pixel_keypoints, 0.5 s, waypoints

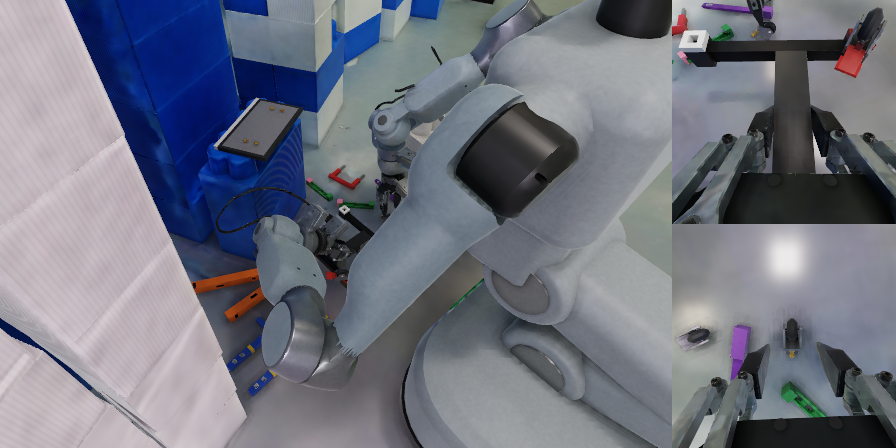R 166 -42 1301, 7 71 70, -74 51 -45, 49. L 34 64 1142, 53 12 84, 66 56 -49, 34. Camera 1000, 0 -67 -75

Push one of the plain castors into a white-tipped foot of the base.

R554445515562480515545499513 L488530500515538507510532493
